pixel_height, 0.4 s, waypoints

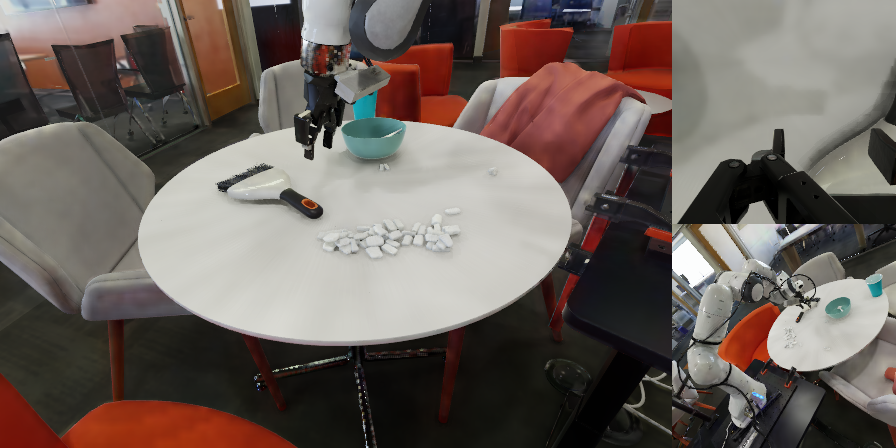R -56 279 711, -15 98 12, -57 2 -82, 64. Camera 371, -4 55 83, 100 7 0

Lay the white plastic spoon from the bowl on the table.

R365116123498456500499
